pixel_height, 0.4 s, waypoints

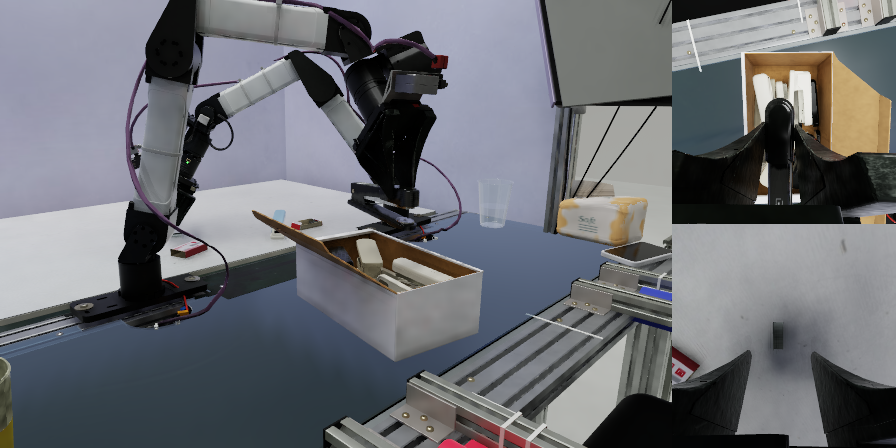R -369 281 1157, -49 86 -15, -27 1 96, 65. L 92 134 716, 35 68 -65, -86 -5 -52, 29. Camera 331, 0 25 97, 100 0 0

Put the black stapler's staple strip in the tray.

R176215050500500500501 L405185199502500497471
